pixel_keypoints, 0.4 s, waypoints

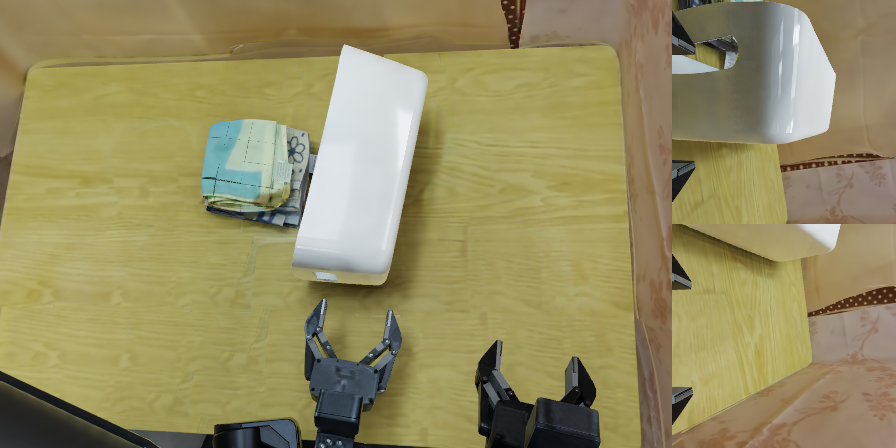R 212 145 632, 26 -65 71, 96 19 -18, 72. L 27 111 764, 17 -88 44, 98 16 -7, 79. Camera 871, -15 -23 -96

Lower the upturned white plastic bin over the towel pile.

R693855500651686501742718499 L513692538565570536490552535
